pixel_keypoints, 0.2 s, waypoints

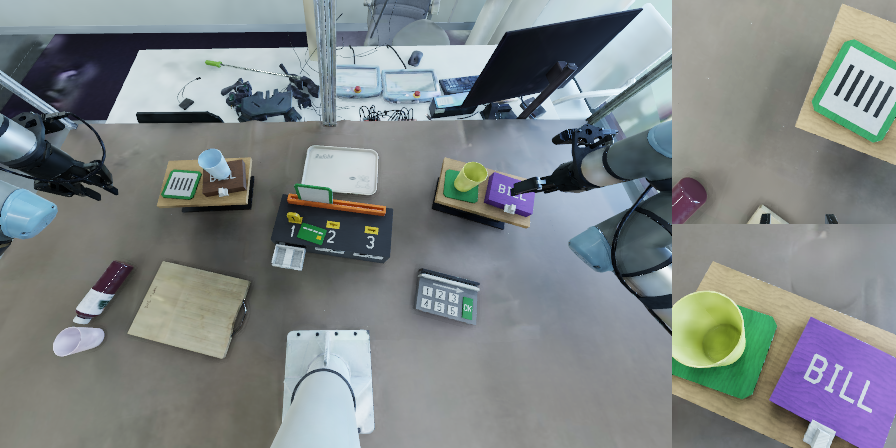R 538 -92 625, 3 11 99, 100 -8 -2, 88. L -608 -82 585, -1 37 93, 92 -37 16, 39. Camera 802, -1 -35 -94

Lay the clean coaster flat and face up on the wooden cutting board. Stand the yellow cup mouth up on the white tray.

R698425492641441494679440495 L274406511328439513303459504
